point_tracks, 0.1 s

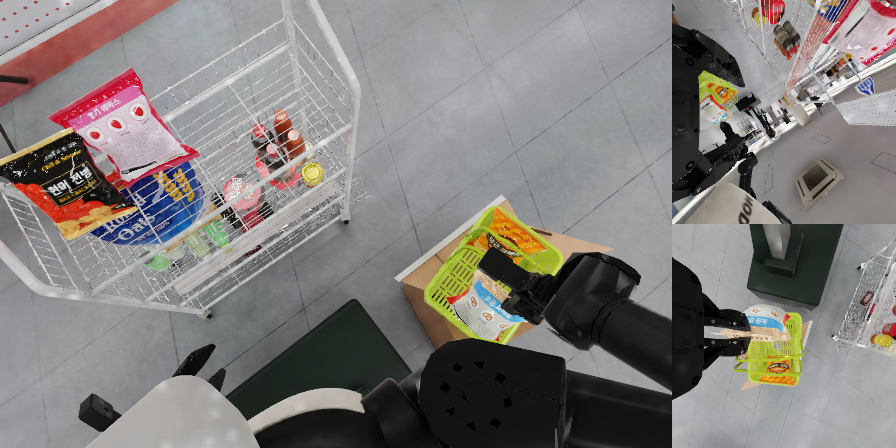R 379 161 962, 8 16 98, 59 -80 8, 11. L -200 226 792, 64 -76 13, 42 20 -88, 94. Camera 936, 0 -22 -97
0: (529.8, 298.6, 0.844)
1: (506.3, 304.0, 0.961)
2: (514.4, 292.4, 0.964)
10: (177.7, 405.3, 0.775)
11: (230.6, 366.0, 0.741)
12: (217.9, 337.2, 0.842)

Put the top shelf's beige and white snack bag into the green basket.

0: (529.9, 299.1, 0.846)
1: (508.1, 302.5, 0.963)
2: (513.3, 295.0, 0.965)
